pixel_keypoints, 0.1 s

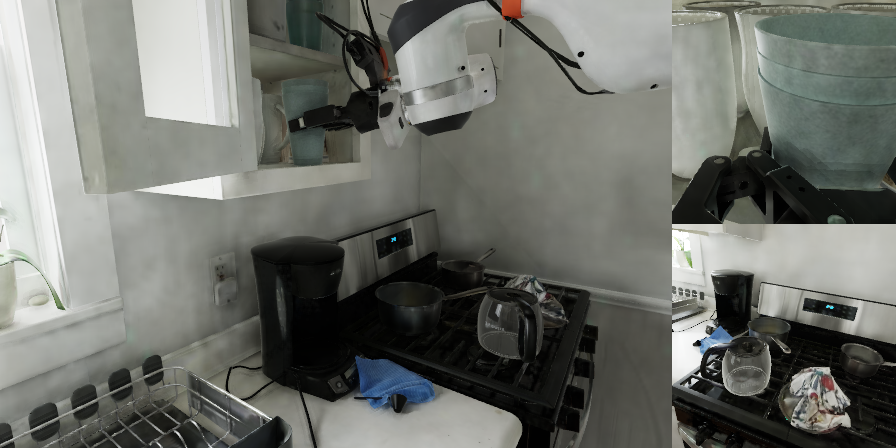R -67 -186 741, -90 13 41, 39 -17 91, 76. Camera 538, -2 -98 -19

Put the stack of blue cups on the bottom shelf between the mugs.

R518338506455359534469361485
